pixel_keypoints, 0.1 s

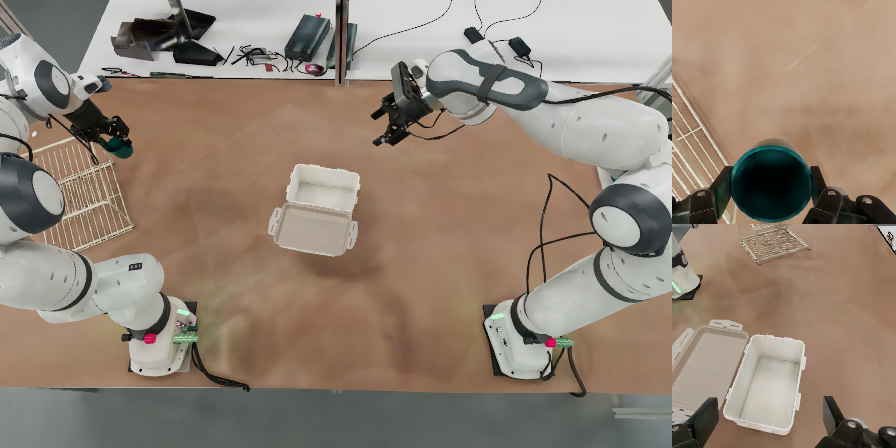R 102 -255 1061, -71 33 62, -2 -89 45, 87. L -627 -227 1120, 18 43 88, 98 -10 -16, 66. Camera 1182, 1 -44 -90

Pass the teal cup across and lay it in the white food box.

R562328502528385503527339502 L274342499312381499299384496
